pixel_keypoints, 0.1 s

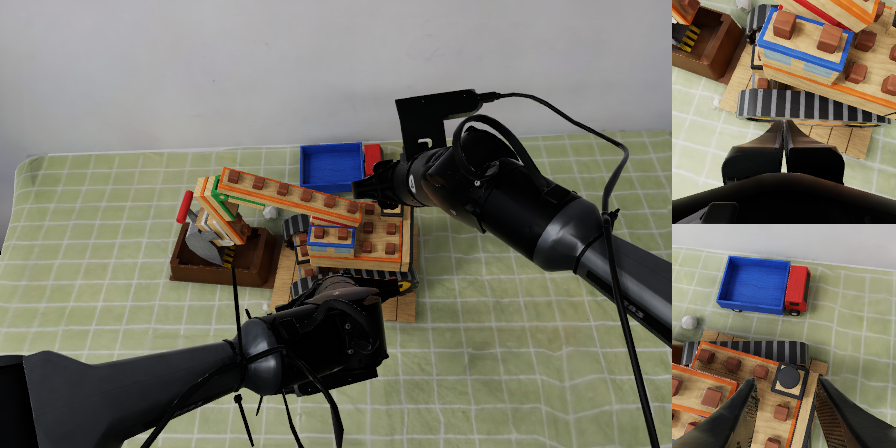R 80 -54 621, -14 -6 99, 98 -17 13, 36. L -3 90 642, -8 0 100, 97 -23 8, 0. Camera 711, -5 -54 -84

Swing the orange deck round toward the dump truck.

R594431500540441500586431501 L491643545492620537478627536
